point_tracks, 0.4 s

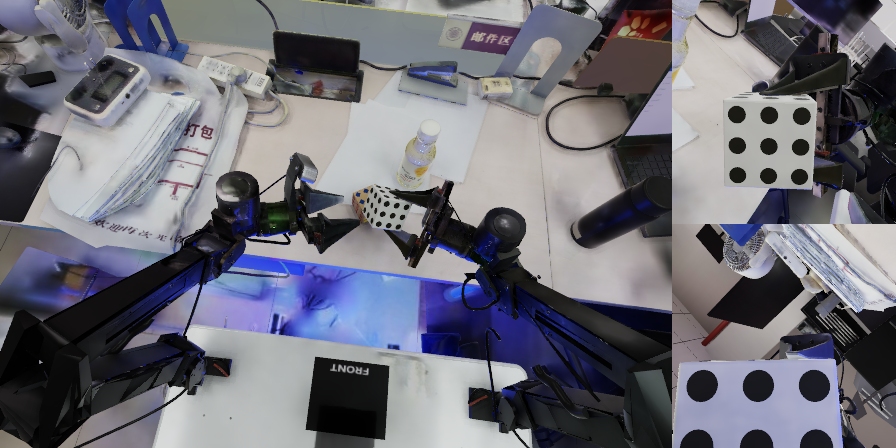R 94 -26 652, -88 -40 24, -28 86 42, 57. L 15 -23 635, 96 -12 26, 29 49 -82, 88. Camera 785, 2 -37 -93
0: (454.6, 237.3, 0.622)
1: (397.0, 189.6, 0.636)
2: (382.1, 228.0, 0.668)
10: (275.1, 219.0, 0.604)
11: (355.2, 226.1, 0.591)
12: (335.8, 197.3, 0.680)

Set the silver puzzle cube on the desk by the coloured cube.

0: (454.6, 237.3, 0.622)
1: (395.4, 193.8, 0.639)
2: (383.7, 223.9, 0.664)
10: (306.1, 215.8, 0.614)
11: (385.3, 224.6, 0.600)
12: (363.4, 195.0, 0.688)
